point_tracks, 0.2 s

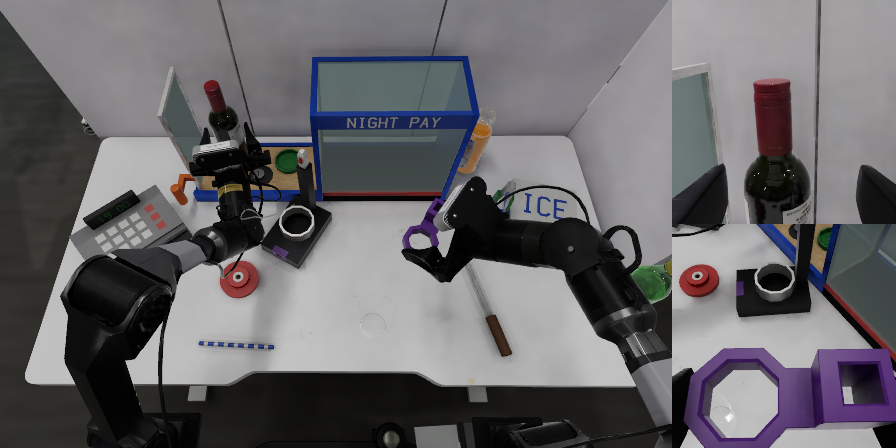R 137 11 645, -62 -7 78, 57 -73 39, 88. L -206 -173 803, -21 -88 43, 98 -18 11, 68. Camera 855, -1 -47 -88
0: (499.0, 239.2, 0.551)
1: (408.4, 258.2, 0.624)
2: (442.7, 206.2, 0.666)
10: (233.6, 186.0, 0.750)
11: (250.3, 129.5, 0.807)
12: (203.7, 136.5, 0.798)

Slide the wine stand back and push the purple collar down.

0: (498.9, 239.0, 0.551)
1: (409.6, 256.4, 0.625)
2: (441.7, 207.7, 0.664)
10: (236.6, 217.8, 0.748)
11: (276.6, 176.0, 0.831)
12: (221.3, 171.0, 0.828)
